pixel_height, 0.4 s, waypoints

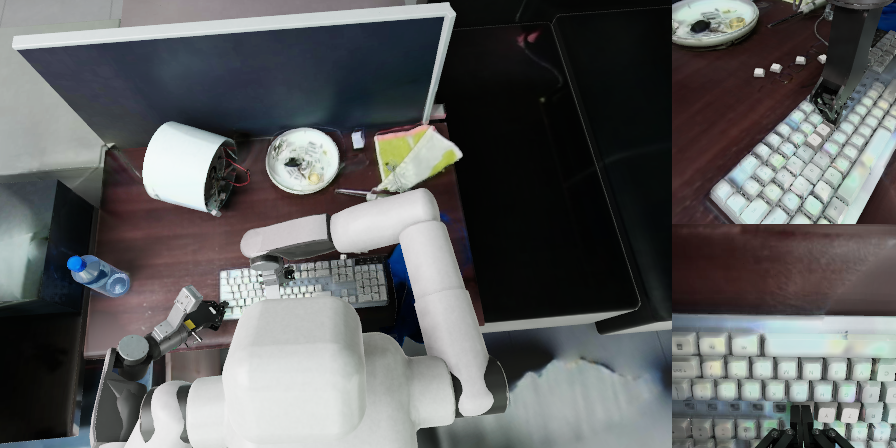R -163 1157 272, 0 100 -1, -100 0 -9, 0. L -303 1155 215, 53 65 54, 71 0 -70, 0. Camera 1188, -2 94 35, 100 2 0

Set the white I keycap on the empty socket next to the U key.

R280273048499486501529 L224305033
